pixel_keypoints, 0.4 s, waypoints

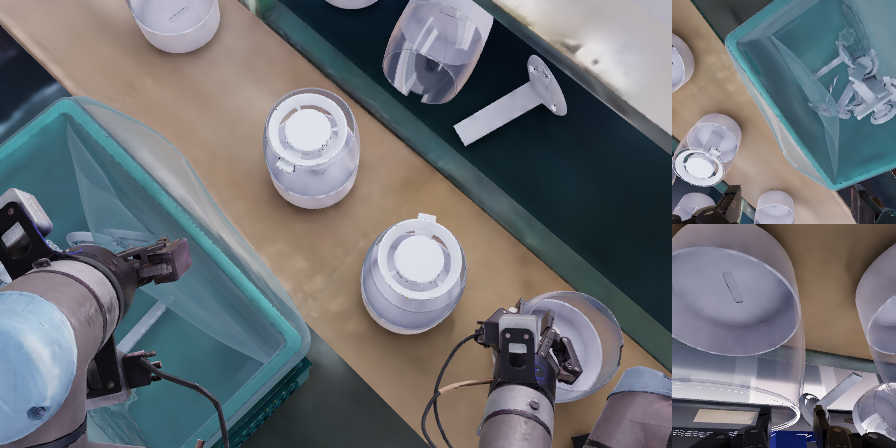R 271 123 898, 32 -52 79, -91 -41 10, 36. L -219 34 665, -9 -17 98, -98 21 -6, 87. Camera 1066, 0 -31 -95

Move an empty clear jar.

R695721458722640463683613463
